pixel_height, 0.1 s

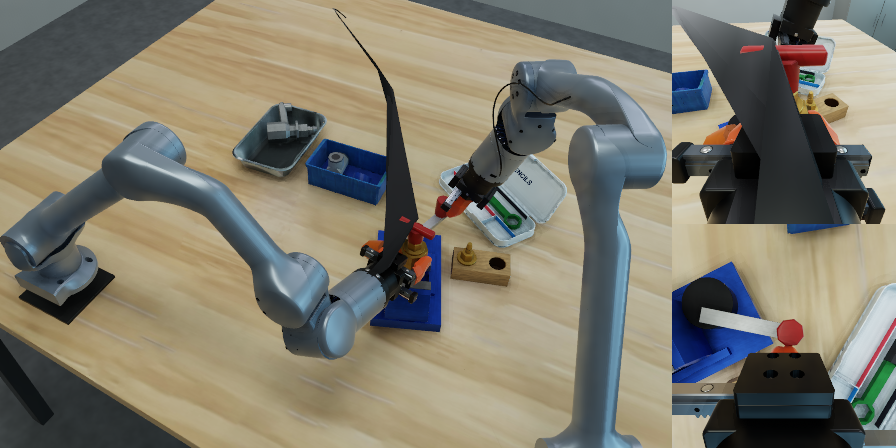R 199 787 753, -29 94 18, 55 0 84, 0. L 117 743 620, 57 31 76, 80 1 -60, 40. Camera 863, 0 74 68, 100 0 0

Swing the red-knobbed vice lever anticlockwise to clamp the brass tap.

R436201075500499500500 L413254120500500500460
